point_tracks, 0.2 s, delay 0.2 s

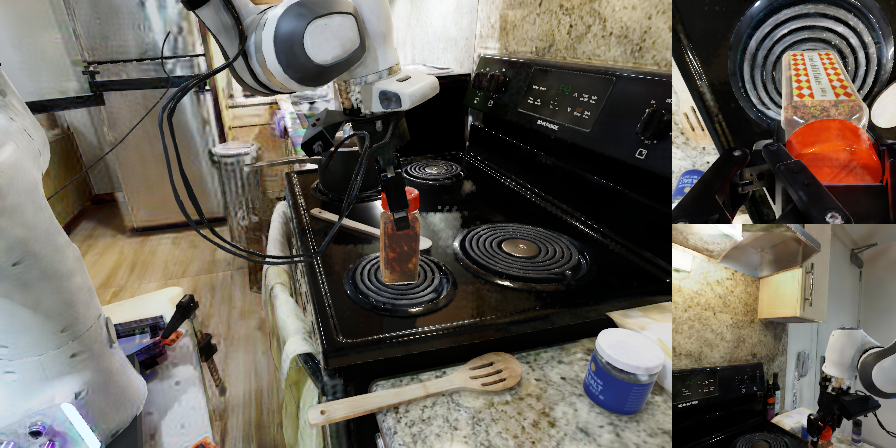R 98 -12 620, 26 86 43, 3 -45 89, 57. Camera 394, -6 -89 -45
0: (383.4, 141.6, 0.568)
1: (403.1, 227.4, 0.586)
2: (397.4, 205.6, 0.654)

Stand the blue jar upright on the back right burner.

0: (381.1, 132.8, 0.563)
1: (401.9, 224.7, 0.566)
2: (394.6, 195.1, 0.663)
